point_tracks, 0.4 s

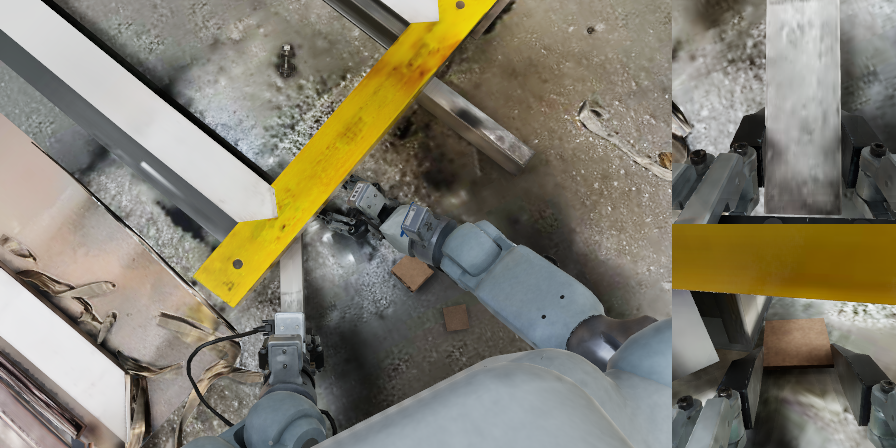R -36 -54 1351, -81 -34 48, 47 -87 17, 46. L -64 160 1280, -2 -30 95, 100 -4 1, 33. Camera 1331, 0 -19 -98
0: (375.2, 215.4, 1.294)
1: (303.9, 208.2, 1.346)
2: (323.2, 173.0, 1.357)
10: (291.2, 364.6, 1.165)
11: (311.4, 327.8, 1.280)
12: (276.5, 329.2, 1.279)

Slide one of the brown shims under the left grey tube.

0: (371.5, 214.3, 1.298)
1: (298.7, 210.5, 1.349)
2: (321.5, 168.8, 1.362)
10: (291.2, 364.5, 1.165)
11: (300.4, 328.2, 1.280)
12: (287.4, 328.7, 1.280)
